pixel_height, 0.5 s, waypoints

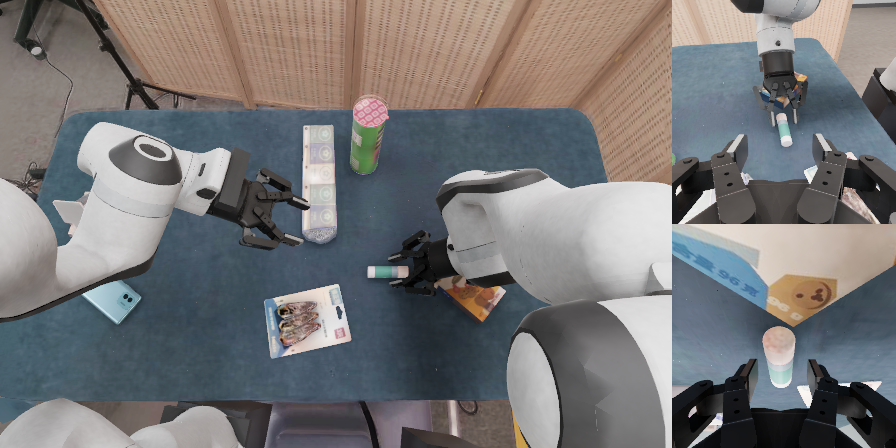R 125 828 227, -66 75 0, 0 0 -100, 45. L -72 639 263, 83 55 -13, -15 -1 -99, 58. Camera 862, -1 93 38, 100 1 0

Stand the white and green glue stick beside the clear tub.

R397271023500499497501 L298222223500500500499
